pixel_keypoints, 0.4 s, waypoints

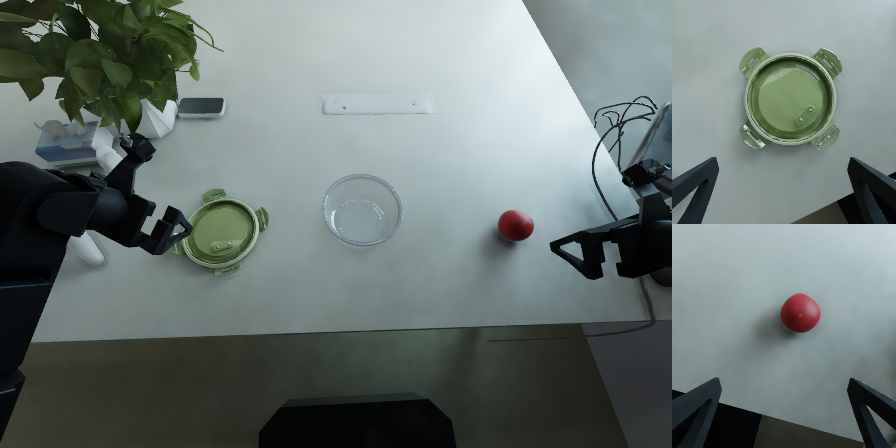R 391 23 444, -15 -2 99, 96 -26 14, 99. L -284 -10 458, 15 10 98, 90 39 -18, 100. Base. Camera 576, 2 -43 -90

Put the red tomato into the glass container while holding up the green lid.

R851532500 L251473500355512501298471499 B519503500
